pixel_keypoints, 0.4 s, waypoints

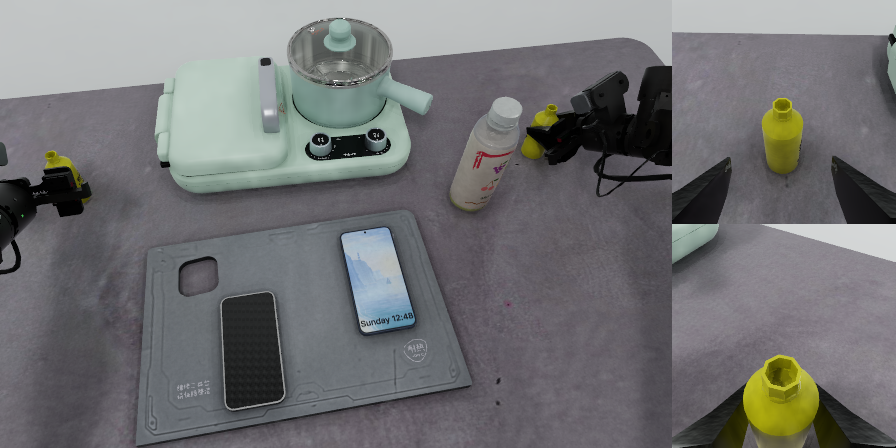R 327 -155 784, -54 -25 80, 78 -51 37, 36. L -391 -53 645, -16 -39 90, 98 -16 11, 61. Camera 607, 0 -57 -82

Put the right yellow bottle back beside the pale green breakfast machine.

R777368501686372494718339507 L163492500239433501171446500
